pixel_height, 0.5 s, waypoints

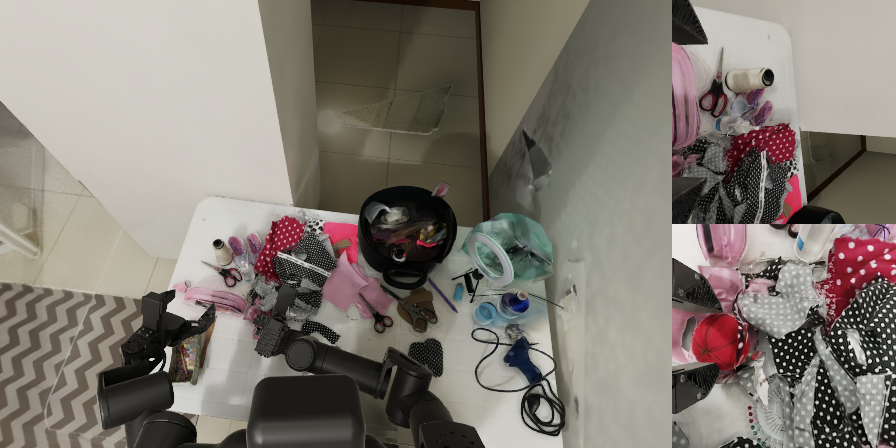R -191 1238 323, -18 91 37, 90 30 -31, 45. L -357 1034 341, 26 57 78, 95 1 -32, 108. Camera 1269, 0 88 47, 100 0 0

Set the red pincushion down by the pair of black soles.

R271324040500500500485
